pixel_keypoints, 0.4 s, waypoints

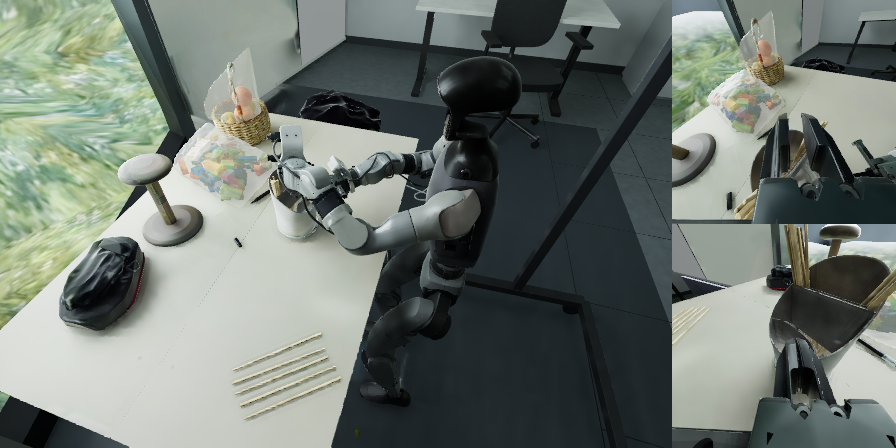R -61 -70 949, -91 41 -7, -36 -68 64, 0. L -122 -183 899, -23 -45 86, 97 -7 22, 14. Camera 757, 0 -69 -72

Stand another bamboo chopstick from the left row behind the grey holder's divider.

R517437504480468507477461507 L463435391466436421450427418
